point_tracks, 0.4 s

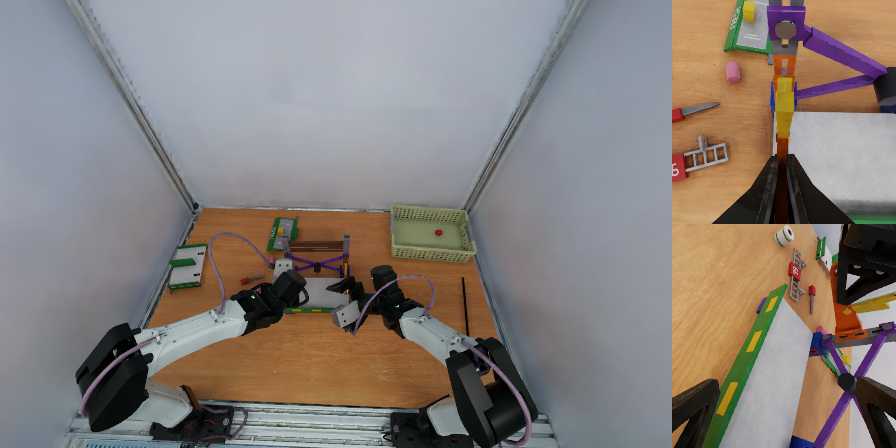R -3 228 813, -83 12 54, -27 -94 -20, 91. L -151 185 838, 0 -11 99, 100 1 0, 7. Camera 895, 0 -63 -77
0: (372.0, 303.7, 0.748)
1: (340.0, 318.9, 0.824)
2: (329.8, 285.0, 0.802)
10: (277.5, 300.7, 0.718)
11: (290.3, 285.5, 0.838)
12: (281.4, 285.4, 0.838)

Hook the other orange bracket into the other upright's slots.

0: (372.2, 303.9, 0.747)
1: (340.2, 319.3, 0.824)
2: (329.8, 285.2, 0.801)
10: (277.6, 300.1, 0.720)
11: (289.4, 284.9, 0.839)
12: (282.7, 284.9, 0.839)
